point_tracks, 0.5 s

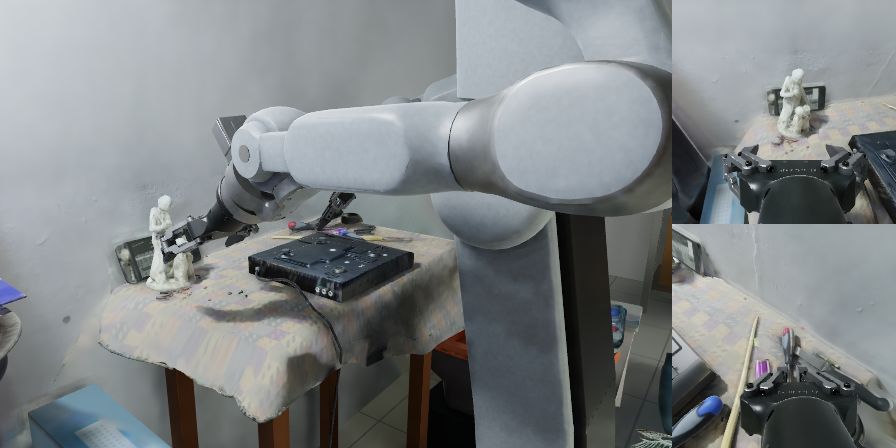R -36 3 1232, -58 79 20, -4 -28 96, 15. L -212 43 820, -52 42 74, 74 -21 64, 102. Camera 352, 0 -96 -27
0: (351.4, 182.9, 1.208)
1: (320.1, 227.4, 1.215)
2: (320.0, 223.2, 1.249)
10: (225.1, 219.0, 0.730)
11: (230.6, 243.5, 0.858)
12: (157.2, 263.2, 0.781)

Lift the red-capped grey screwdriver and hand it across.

0: (353.9, 182.5, 1.204)
1: (323.5, 226.9, 1.220)
2: (323.4, 224.4, 1.239)
